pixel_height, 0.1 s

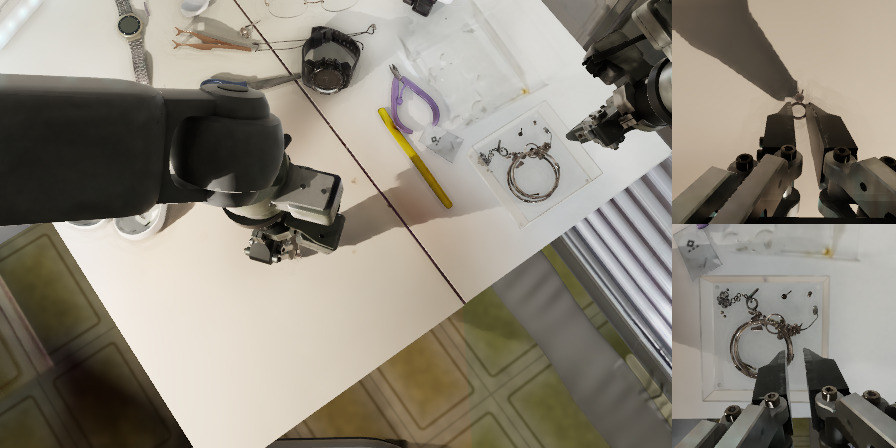R 331 767 338, -16 97 18, 76 0 66, 13. L -2 853 209, 20 98 -7, -30 0 -95, 11. Camera 866, 6 96 28, 100 -6 0

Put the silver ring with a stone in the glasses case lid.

R576132099500500500501 L294245042500500500489
